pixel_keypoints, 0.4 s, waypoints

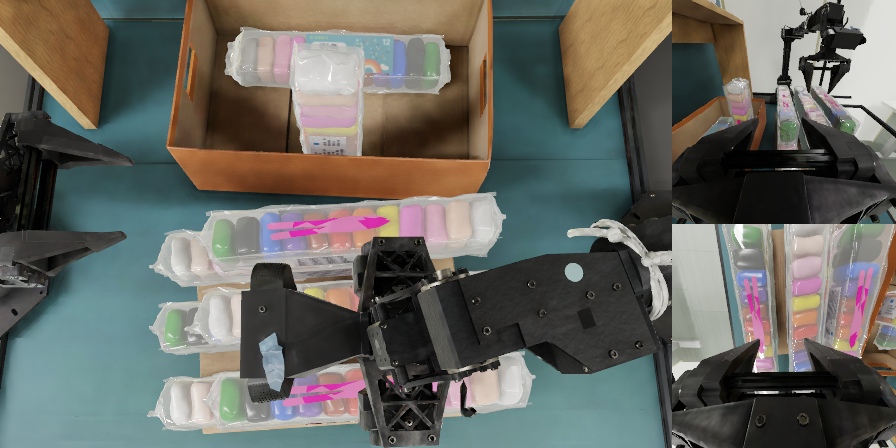R 36 107 524, -16 26 95, -3 -97 26, 64. L -197 -24 528, 100 -2 -1, 1 95 -30, 64. Camera 795, -1 -27 -96

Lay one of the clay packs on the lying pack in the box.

R563712459543796469537646471
